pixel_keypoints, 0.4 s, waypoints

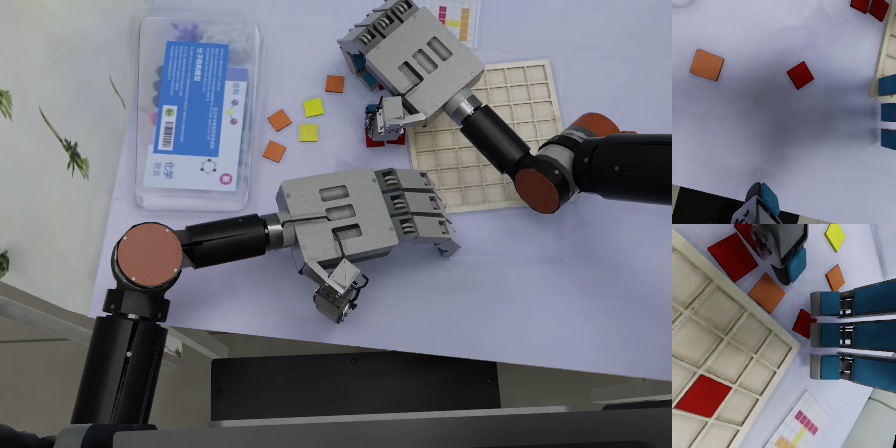R 51 -186 990, -7 16 99, 13 98 -15, 18, tips -100 -69 134, -90 -98 127, -65 -114 123, -39 -129 119. L 31 68 890, -15 40 90, 66 -64 39, 141, tips -105 37 147, -155 201 129, -125 218 128, -93 232 128. Camera 907, 0 -28 -96

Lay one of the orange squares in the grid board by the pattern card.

R552257500539285501543327500t497499499i500501499m500501499r500500500 L542526500563516501481646499t500501500i500499500m500499500r500500500
